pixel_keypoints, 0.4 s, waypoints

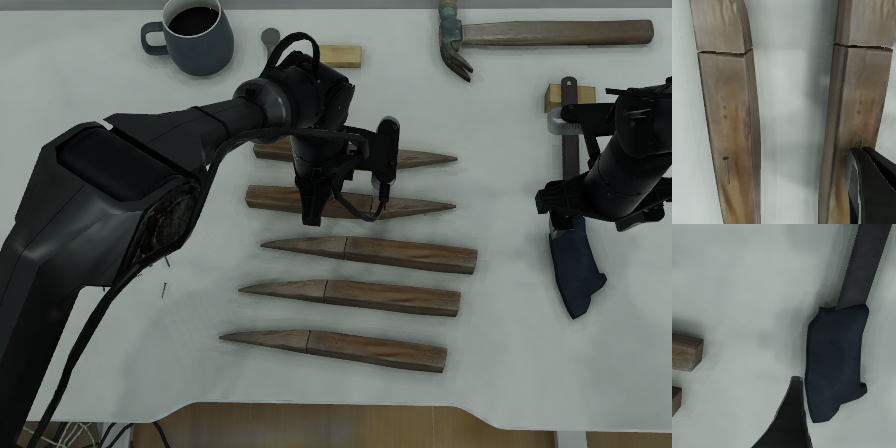R 283 -3 818, 3 39 92, 100 -9 1, 69. L -14 -39 895, 3 40 91, -13 91 -40, 1. Camera 842, -3 -41 -91

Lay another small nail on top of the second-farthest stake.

R784422501709501500790490500 L484380503488461504491444502
